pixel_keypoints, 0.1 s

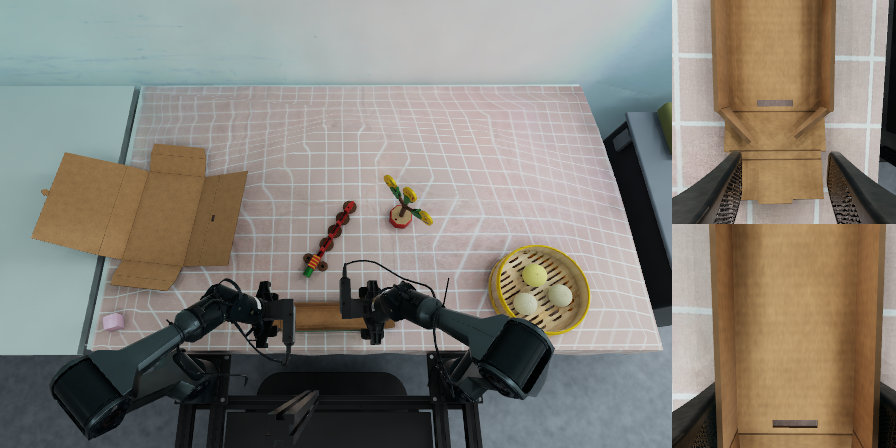R 68 228 985, -25 34 90, -3 -94 35, 69. L -141 225 948, 29 35 89, 0 93 -37, 46. Camera 1016, 0 -35 -94

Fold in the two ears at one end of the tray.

R544626500528663501526613499 L418626497441661497443614499
